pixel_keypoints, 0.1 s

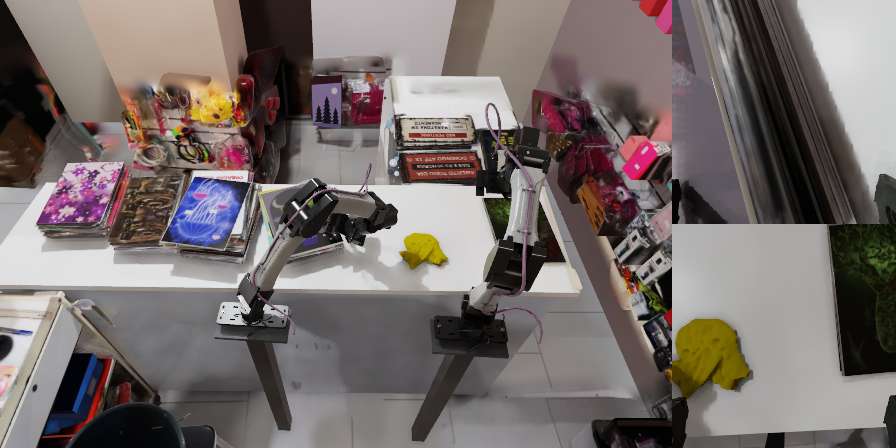R 439 -91 1199, 2 19 98, 100 6 -3, 90. L 4 24 1443, -52 13 84, 80 40 44, 90. Camera 1178, 0 -64 -77

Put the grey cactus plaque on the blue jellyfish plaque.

L535519489528536490501519493
